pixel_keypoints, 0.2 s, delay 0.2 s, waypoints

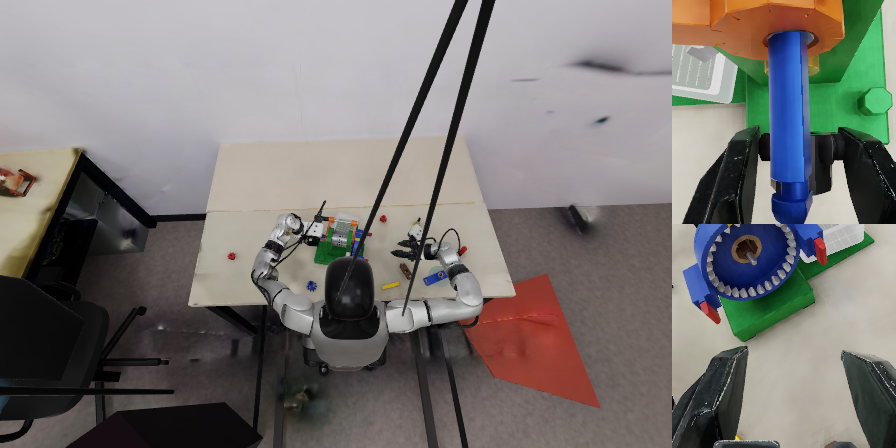R 218 89 1072, -77 0 64, 53 -56 64, 48. L -70 60 1142, 57 40 72, -21 92 -34, 39. Camera 1119, -1 -49 -87

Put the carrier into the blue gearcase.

R593541501557545504563530497 L460504497481525503482518492
